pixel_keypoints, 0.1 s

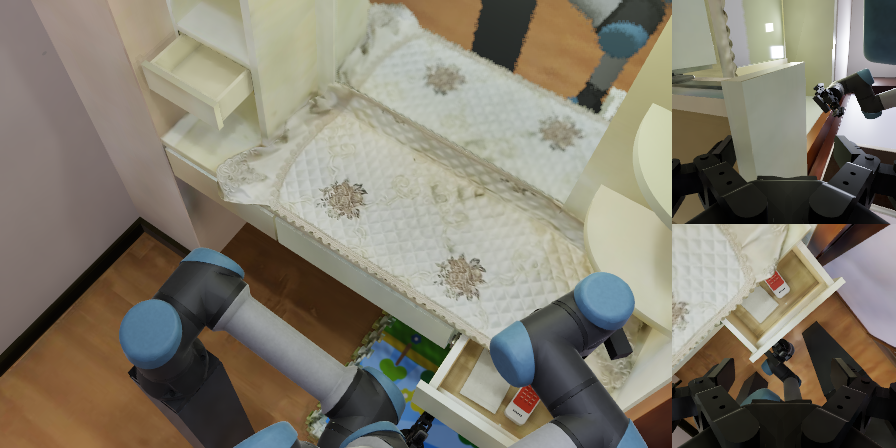R 347 239 1142, -3 49 87, 22 86 -47, 85. L 216 447 1542, 36 -68 -64, -46 46 -75, 85. Camera 1422, 0 -49 -87

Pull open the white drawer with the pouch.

L570832498585818500600774497
